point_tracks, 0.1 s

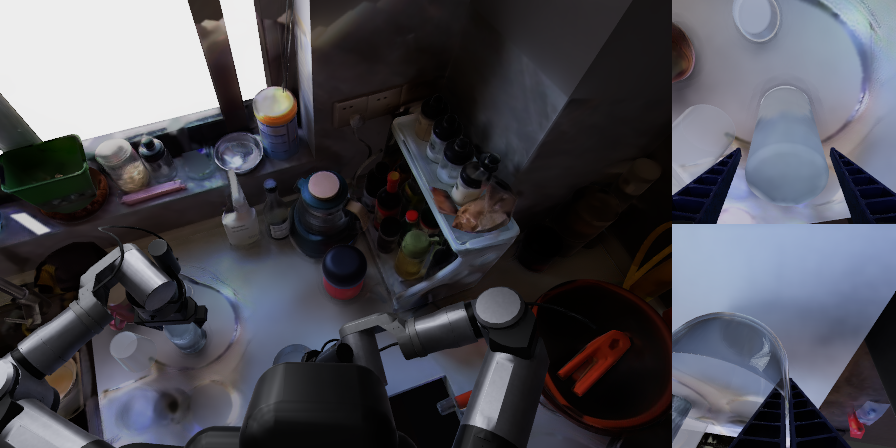R -74 382 1058, -38 48 79, 44 85 -30, 5. L -361 237 1071, -2 48 88, 100 -5 5, 86. Camera 1169, 2 -47 -88
0: (322.5, 379.4, 0.963)
1: (301.7, 385.3, 1.062)
2: (306.2, 395.7, 1.054)
10: (164.9, 309.7, 0.966)
11: (203.7, 324.5, 1.074)
12: (157.5, 327.5, 1.068)

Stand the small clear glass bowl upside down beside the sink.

0: (322.5, 379.3, 0.963)
1: (302.2, 386.2, 1.061)
2: (305.9, 394.5, 1.055)
10: (164.9, 309.7, 0.966)
11: (204.0, 324.5, 1.074)
12: (157.2, 327.5, 1.068)
